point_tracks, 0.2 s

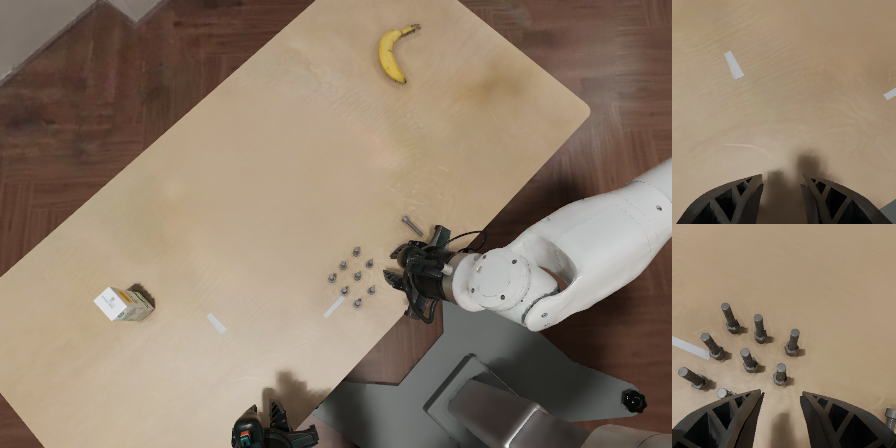R 100 71 794, -52 -4 85, 36 -92 17, 21. L -110 285 715, -14 -27 95, 95 -29 6, 21. Camera 892, -1 -23 -97
0: (445.9, 275.9, 0.692)
1: (390.7, 277.4, 0.791)
2: (399.0, 254.7, 0.798)
10: (263.4, 471.7, 0.601)
11: (276.8, 406.5, 0.716)
12: (250.8, 415.0, 0.714)

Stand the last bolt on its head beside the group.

0: (469.1, 271.8, 0.722)
1: (410.2, 262.6, 0.817)
2: (421.8, 242.7, 0.823)
10: (263.5, 471.6, 0.601)
11: (276.9, 406.4, 0.716)
12: (250.8, 415.0, 0.714)
